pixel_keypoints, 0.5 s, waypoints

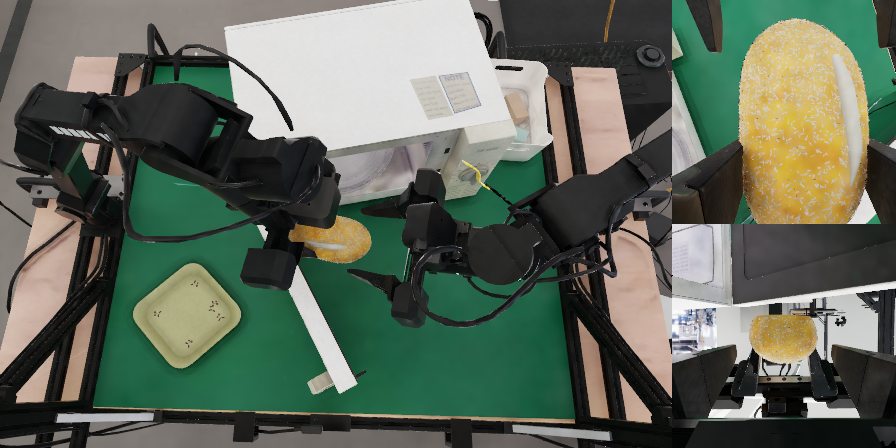R 35 23 603, -91 -7 41, -22 92 -33, 78. L -27 12 615, 50 39 77, -22 92 -32, 52. Camera 886, -1 -33 -94

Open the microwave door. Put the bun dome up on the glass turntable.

R602536518516476513502573518 L422453500473551501486478499
